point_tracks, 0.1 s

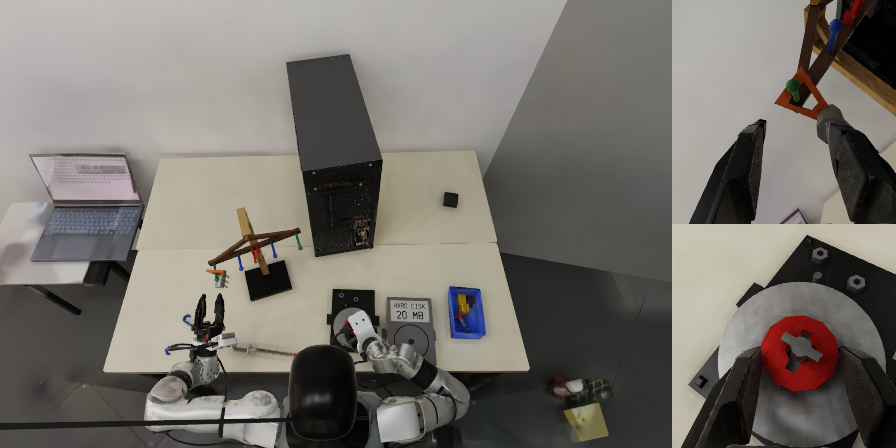R 52 292 1107, -35 -20 92, 87 -43 24, 46. L -296 179 951, 9 -100 0, 63 6 77, 38. Camera 1147, -3 -53 -85
0: (373.1, 349.4, 0.997)
1: (344.2, 334.3, 1.099)
2: (364.7, 322.7, 1.115)
10: (207.7, 348.7, 0.950)
11: (222.7, 297.9, 0.973)
12: (201.7, 299.8, 0.929)

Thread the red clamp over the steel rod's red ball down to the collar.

0: (378.5, 345.1, 1.002)
1: (351.9, 330.5, 1.104)
2: (357.5, 325.7, 1.111)
10: (203.4, 358.6, 0.942)
11: (224.5, 308.5, 0.980)
12: (204.3, 307.1, 0.936)
